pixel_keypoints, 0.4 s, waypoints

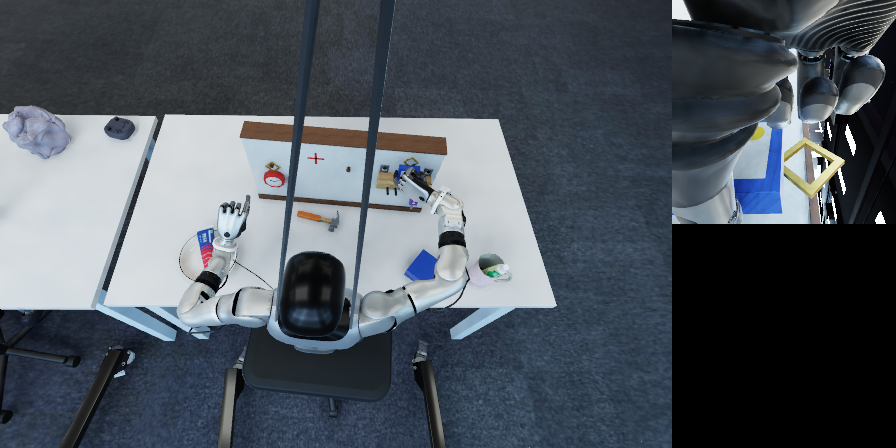R 209 -145 976, 6 -51 86, -100 -7 3, 56, tips -36 61 134, -34 131 130, -32 75 77, -47 78 73, -57 81 60. L -254 -62 985, 42 -69 59, 25 -54 -81, 34, tips 12 74 133, 10 121 131, 14 81 76, 29 84 75, 42 84 66. Camera 1057, 2 -48 -88

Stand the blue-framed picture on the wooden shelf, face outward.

R580452504580426505568424504t500500500i500500500l500500500 L386512500412458496411477503t500501500i500499500
